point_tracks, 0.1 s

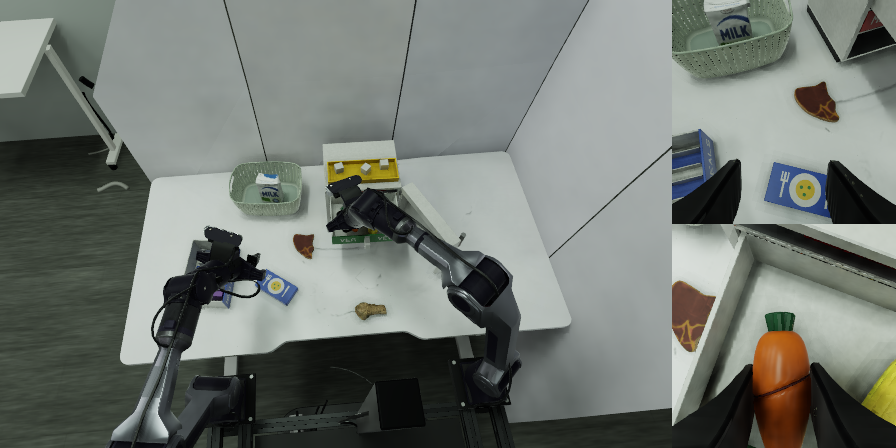R 35 -12 995, -15 10 98, 91 -38 18, 29. L -207 72 885, 23 -20 95, 95 28 -17, 48. Camera 1038, -2 -48 -88
0: (359.3, 213.5, 0.877)
1: (341.0, 223.0, 0.990)
2: (358.1, 215.8, 0.999)
10: (218.8, 271.9, 0.771)
11: (259.4, 259.5, 0.879)
12: (232.7, 251.0, 0.891)

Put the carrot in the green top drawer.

0: (357.8, 215.0, 0.882)
1: (343.9, 221.4, 0.998)
2: (350.8, 218.5, 1.002)
10: (218.8, 271.8, 0.771)
11: (259.5, 259.4, 0.879)
12: (232.6, 250.8, 0.891)
